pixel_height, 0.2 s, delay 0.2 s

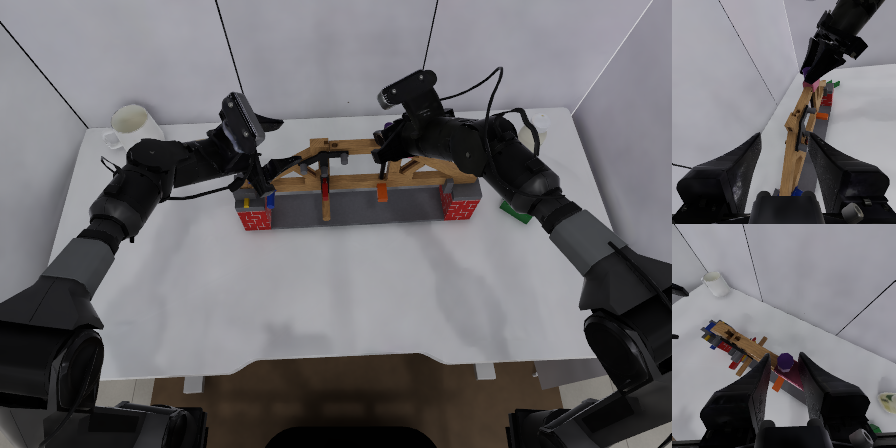R 79 567 448, -43 67 61, 82 1 57, 34. L -93 555 419, 70 46 54, 44 31 -84, 59. Camera 834, -2 90 44, 100 2 0

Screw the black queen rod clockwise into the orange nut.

R390129273503464501500 L284143279500500500501
